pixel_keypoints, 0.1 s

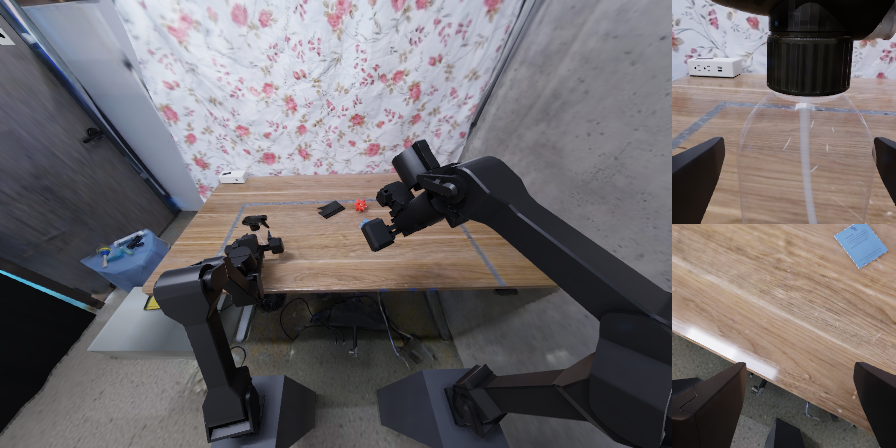R 134 20 476, -19 31 93, 89 -35 30, 54. L -294 41 709, -18 -67 72, 98 -15 11, 75. Camera 621, -2 -70 -72

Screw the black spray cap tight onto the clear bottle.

R581487500540521497565503502 L419559488437516491408523489
